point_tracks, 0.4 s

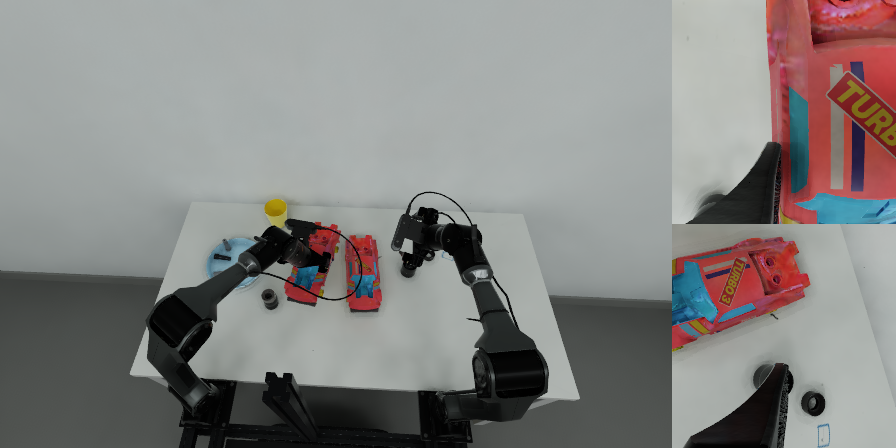R 192 30 926, -26 -2 97, 34 -94 7, 91. L -73 105 989, 23 30 93, 94 16 -29, 93. Camera 1023, -1 -57 -82
0: (434.0, 238.4, 0.810)
1: (403.0, 255.8, 0.922)
2: (416.7, 215.7, 0.930)
10: (295.3, 252.2, 0.878)
11: (328.9, 265.8, 0.973)
12: (291.5, 257.9, 1.005)

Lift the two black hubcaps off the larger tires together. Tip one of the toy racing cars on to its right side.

0: (426.4, 249.5, 0.765)
1: (398.8, 264.9, 0.883)
2: (402.3, 219.9, 0.876)
10: (284.2, 256.2, 0.810)
11: (327.4, 270.9, 0.883)
12: (299.8, 260.0, 0.934)
